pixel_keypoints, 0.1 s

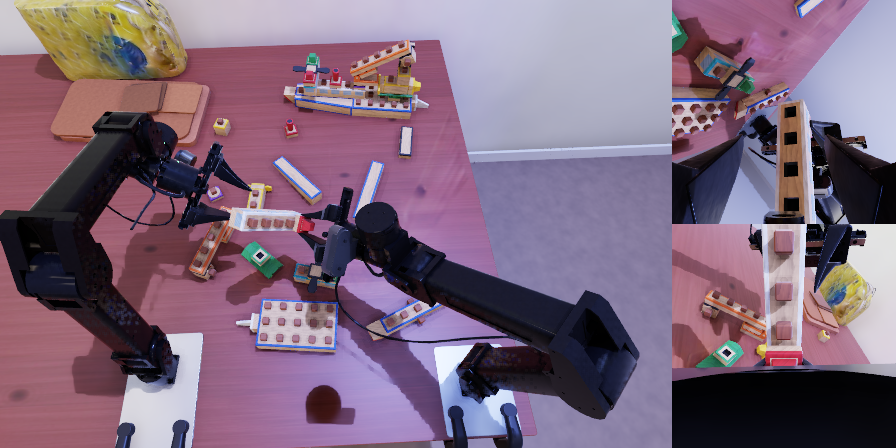R -58 1 757, -82 -26 52, 22 -97 -13, 31. L -179 -39 754, 86 36 36, 46 -84 -28, 60. Camera 851, 0 -47 -88

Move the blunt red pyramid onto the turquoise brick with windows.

R519530501461504482464489486 L336436487410442478396496473
